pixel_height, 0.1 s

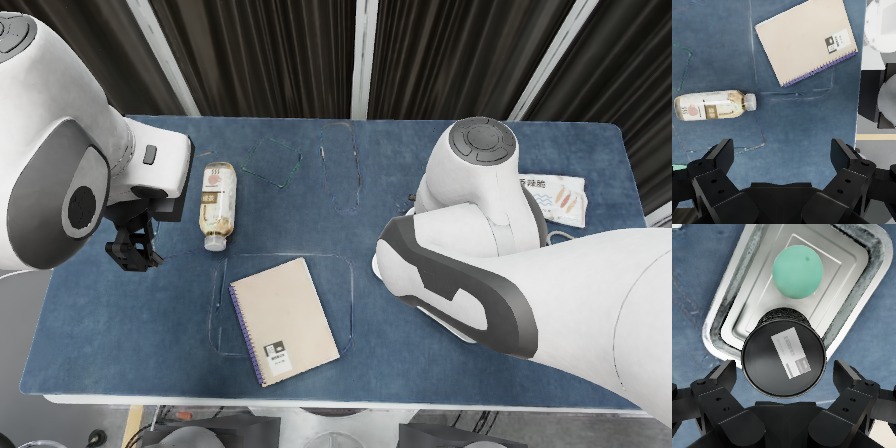R 148 734 253, 0 100 0, -17 0 -99, 85. L -237 561 215, 0 100 -3, -5 -3 -100, 85. Camera 854, -1 93 37, 100 1 0

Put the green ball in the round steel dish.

R450248127501502504501
